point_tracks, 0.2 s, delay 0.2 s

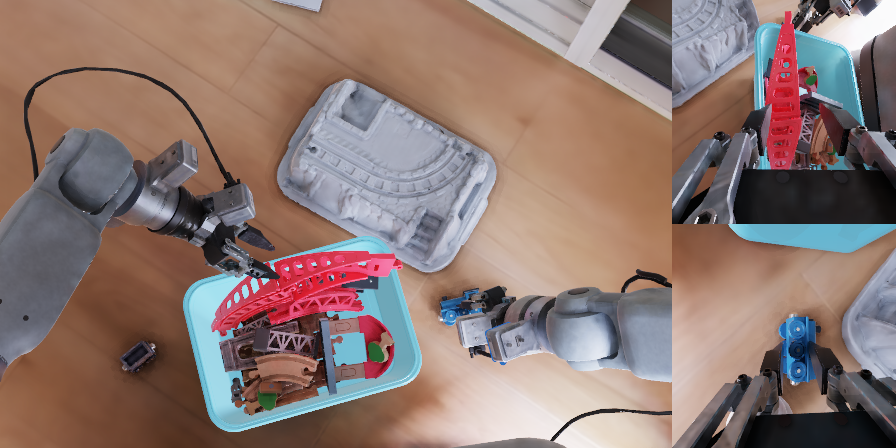R 197 139 1418, -39 2 92, -25 -97 -8, 27. L -89 51 1254, 66 38 64, 18 75 -63, 48. Camera 1445, 0 -24 -97
0: (506.8, 320.0, 1.307)
1: (466.9, 328.5, 1.419)
2: (459.7, 299.7, 1.416)
10: (204.7, 227.7, 1.177)
11: (274.4, 280.7, 1.232)
12: (267.6, 241.9, 1.275)

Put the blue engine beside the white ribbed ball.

0: (505.3, 319.9, 1.307)
1: (463.5, 321.9, 1.418)
2: (459.6, 306.2, 1.416)
10: (227.6, 216.4, 1.183)
11: (292.3, 273.2, 1.240)
12: (286.7, 234.0, 1.283)
